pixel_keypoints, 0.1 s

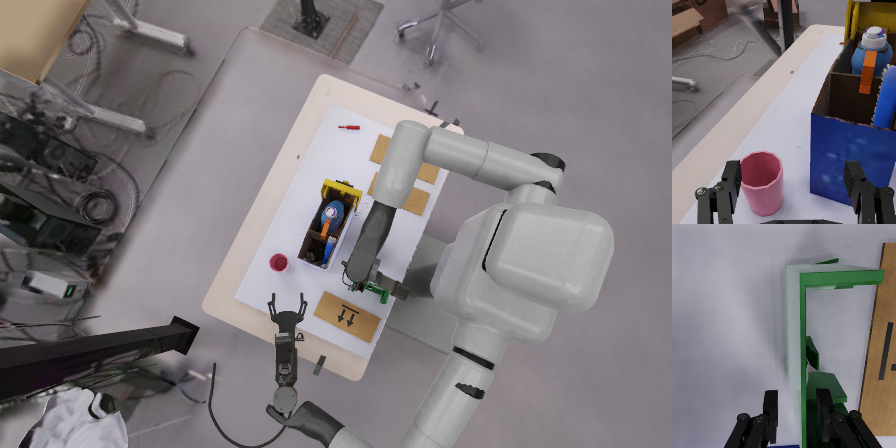R 91 179 1130, 10 30 95, -38 90 -24, 27. L -137 207 1015, -3 -92 39, 100 0 9, 72. Camera 1240, 0 -19 -98

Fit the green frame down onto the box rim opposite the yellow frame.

R527575500529580497527588503 L451674500470608501435609500
